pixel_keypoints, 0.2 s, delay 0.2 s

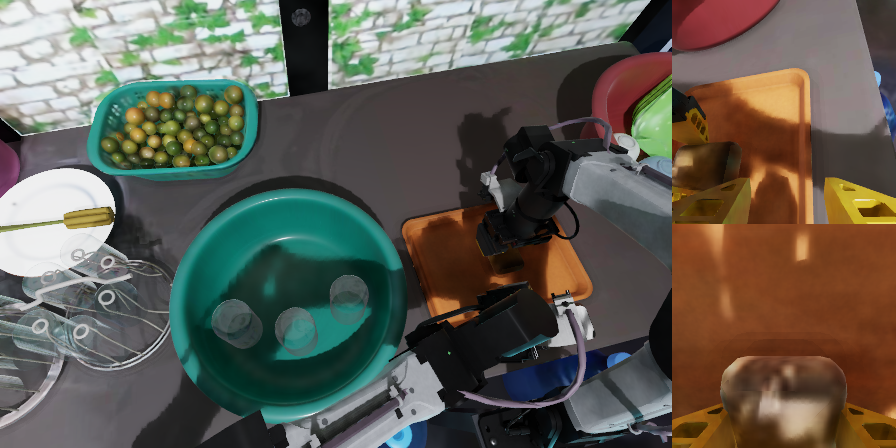R 305 38 697, 1 49 87, 97 -21 10, 46. L 297 130 577, 76 -13 63, 28 95 -14, 36. Camera 700, 0 -43 -90

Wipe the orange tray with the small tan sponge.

R693471486650530487680516489 L636679421687654433665595440
